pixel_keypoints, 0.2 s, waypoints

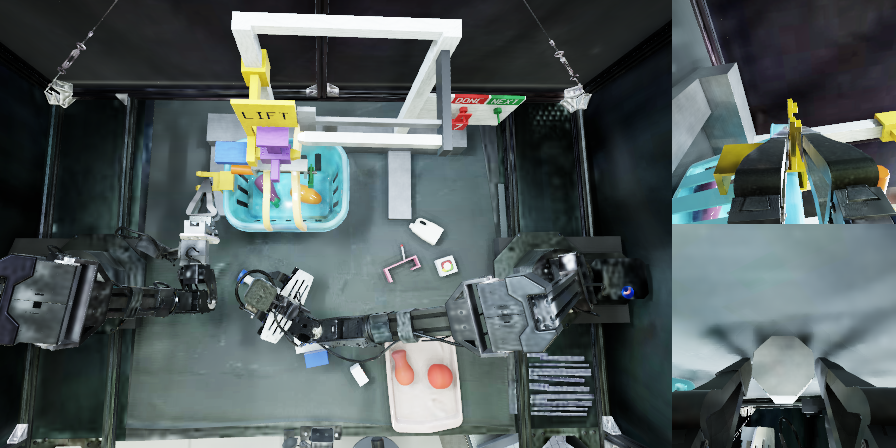R -150 140 867, -64 -26 73, -50 86 -13, 49. L -249 -65 777, -2 -99 13, 13 -13 -98, 3. Camera 899, 3 -14 -99

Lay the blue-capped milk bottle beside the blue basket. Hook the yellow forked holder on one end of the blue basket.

R462635493437576493420623492 L369543500370448504372452496
